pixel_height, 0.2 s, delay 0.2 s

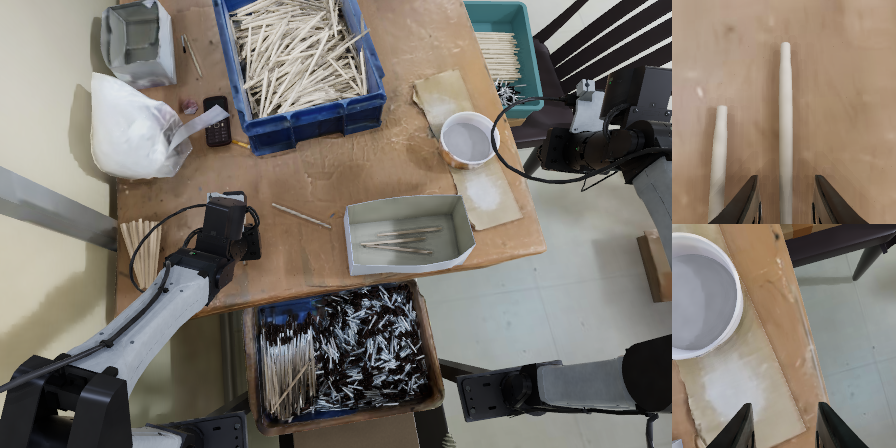R 388 593 317, 5 89 45, 99 1 -11, 31. L -201 744 205, -3 87 48, 100 -1 8, 28. Camera 760, 0 96 29, 100 0 0

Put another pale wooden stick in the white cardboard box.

R551153167500500500500 L243235014500501501501
